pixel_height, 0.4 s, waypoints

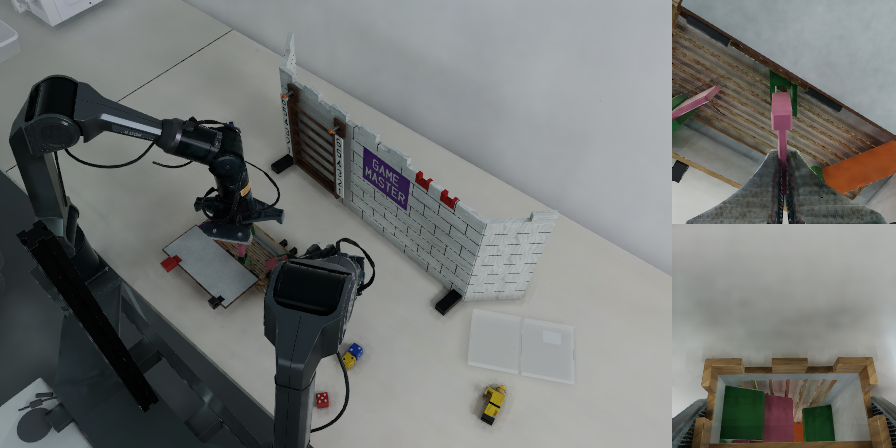R -105 979 624, -51 73 46, -67 0 -74, 84. L -184 938 697, 1 100 0, -98 1 19, 3. Camera 1010, -1 79 61, 100 1 0

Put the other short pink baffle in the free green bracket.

R286277031500500500459 L244236066500499502497
